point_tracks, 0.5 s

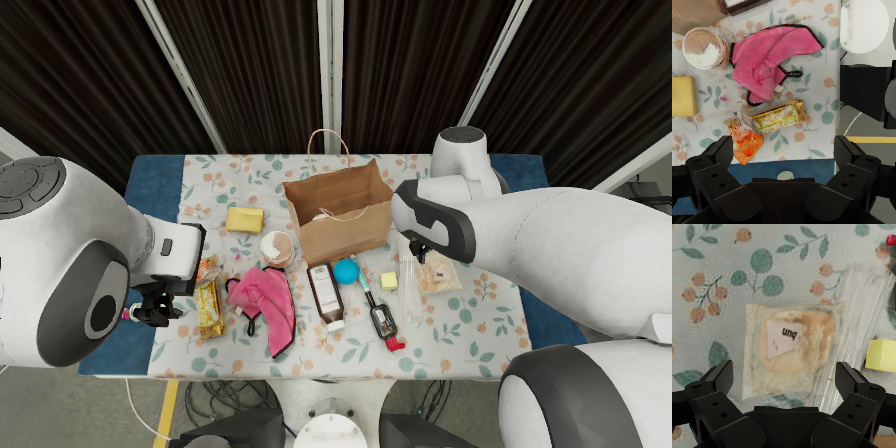R 241 71 833, 10 67 74, -97 25 -9, 85. L -254 100 594, 1 40 91, -5 91 -40, 85. Camera 880, -1 -39 -92
0: (446.4, 219.5, 0.745)
1: (461.3, 249.0, 0.838)
2: (418.7, 260.5, 0.828)
10: (146.0, 262.5, 0.484)
11: (174.7, 317.1, 0.573)
12: (188.7, 254.6, 0.615)

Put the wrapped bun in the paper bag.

0: (445.0, 221.4, 0.747)
1: (460.4, 250.3, 0.840)
2: (417.8, 262.1, 0.831)
